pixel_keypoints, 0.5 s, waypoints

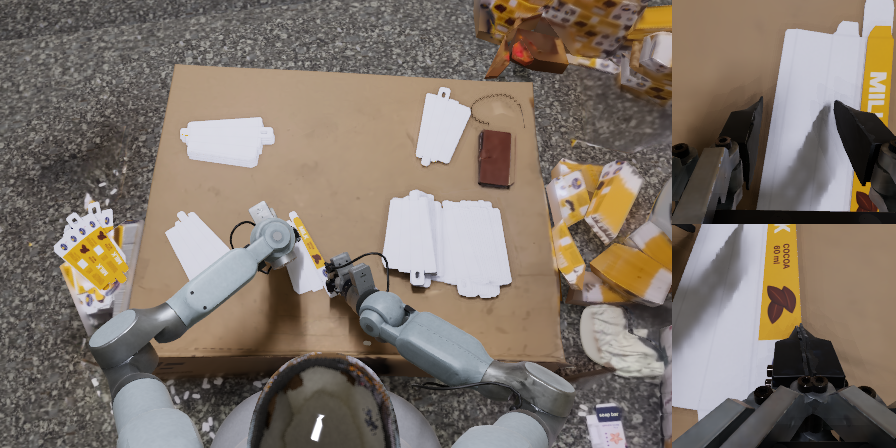R -27 105 1433, -43 -31 85, 88 -37 31, 0. L -137 48 1449, -1 6 100, 88 -47 4, 45. Camera 1389, 1 -35 -94

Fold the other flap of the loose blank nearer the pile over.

R506591499484565500490561500 L446526500462519500438538500
